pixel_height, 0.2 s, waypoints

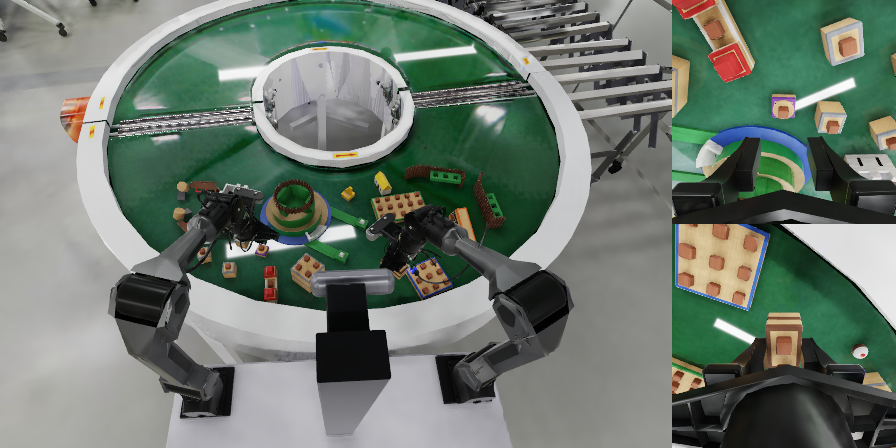R 162 824 448, -10 99 9, -71 -1 -70, 31. L -202 818 519, 7 96 26, -96 0 26, 41. Camera 920, 1 82 57, 100 -1 0

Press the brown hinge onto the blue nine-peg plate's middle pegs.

R412263100499513499469 L254238101500500500501
